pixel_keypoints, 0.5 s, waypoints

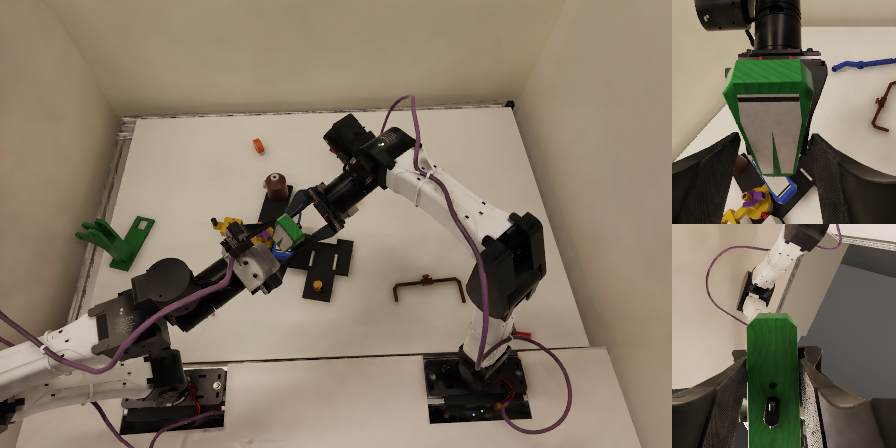R -79 19 732, -76 61 21, 62 78 -3, 40. L -87 25 693, 75 -57 34, 60 80 0, 57. Camera 945, -1 -51 -86

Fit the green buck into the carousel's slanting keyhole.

R508450500446501498462532499 L386590498464550493432490496
